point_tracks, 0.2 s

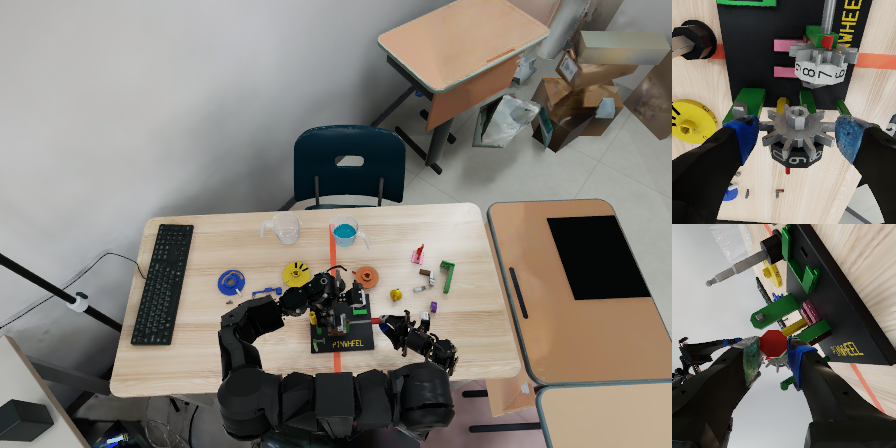R 131 280 1168, -75 -31 59, 4 86 50, 18. L -18 246 1134, 5 49 87, 9 87 -49, 56. Camera 1242, -2 -50 -87
0: (417.4, 340.8, 1.097)
1: (381.4, 316.0, 1.158)
2: (381.3, 325.9, 1.178)
10: (326.3, 297.7, 1.030)
11: (330.6, 325.2, 1.116)
12: (328.3, 298.8, 1.153)

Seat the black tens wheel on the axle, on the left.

0: (417.4, 340.8, 1.097)
1: (381.4, 317.9, 1.162)
2: (381.3, 324.1, 1.174)
10: (330.0, 299.9, 1.037)
11: (332.6, 325.0, 1.125)
12: (331.3, 303.5, 1.156)
